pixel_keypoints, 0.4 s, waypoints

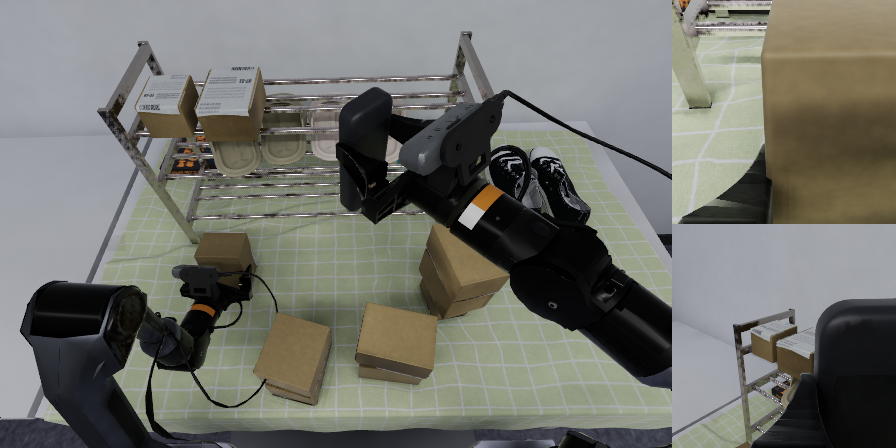R 35 -94 390, -69 -58 43, 73 -57 38, 62. L -241 102 799, 9 -52 85, 100 4 -8, 89. Camera 749, -3 -58 -82

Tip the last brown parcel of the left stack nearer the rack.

R624463501519385522544358482 L371633501414579505370575503
